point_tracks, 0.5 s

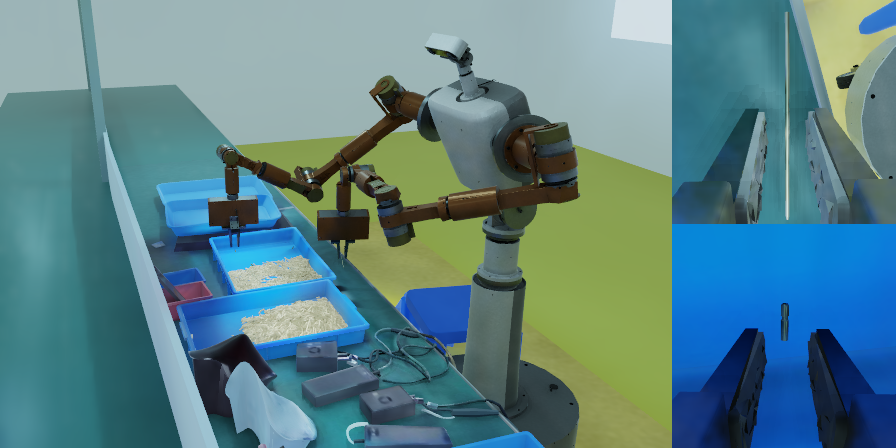R -327 60 2207, -1 94 34, -98 6 -20, 14. L 20 94 2132, -1 84 55, 100 -2 6, 13. Camera 848, 0 -94 -34
0: (233.1, 207.4, 2.166)
1: (239.9, 242.2, 2.211)
2: (229.3, 242.9, 2.204)
10: (343.0, 221.7, 2.066)
11: (347.5, 253.8, 2.133)
12: (337.0, 254.1, 2.131)

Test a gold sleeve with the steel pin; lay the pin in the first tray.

0: (232.9, 212.3, 2.170)
1: (239.9, 246.9, 2.214)
2: (229.8, 247.7, 2.208)
10: (343.2, 226.7, 2.073)
11: (347.6, 258.6, 2.139)
12: (337.6, 258.9, 2.138)
